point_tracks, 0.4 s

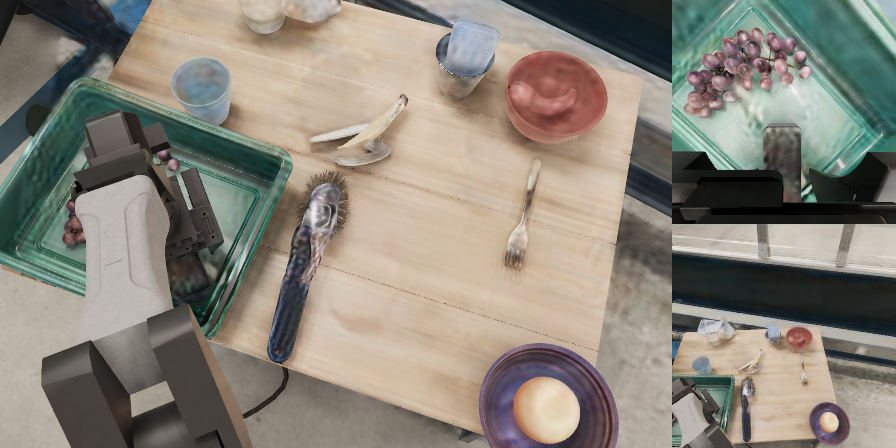R -203 48 771, -9 16 98, 92 -36 15, 74. Camera 756, 0 -39 -92
0: (164.5, 249.8, 0.653)
1: (147.5, 273.4, 0.764)
2: (216.1, 247.2, 0.778)

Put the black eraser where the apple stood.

0: (163.2, 249.3, 0.665)
1: (160.7, 265.8, 0.780)
2: (199.6, 250.5, 0.788)
